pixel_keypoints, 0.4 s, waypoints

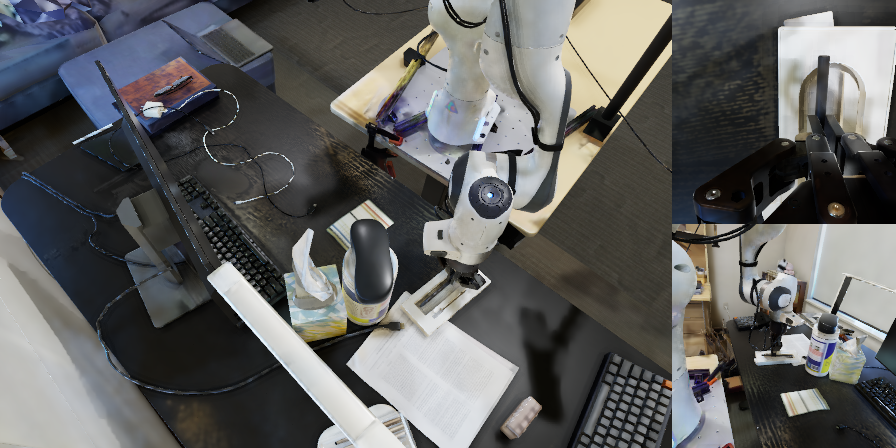R 267 123 993, 6 49 87, 62 67 -41, 8. Camera 951, 0 -53 -85

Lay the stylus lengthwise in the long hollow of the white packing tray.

R626551507614579504620588508
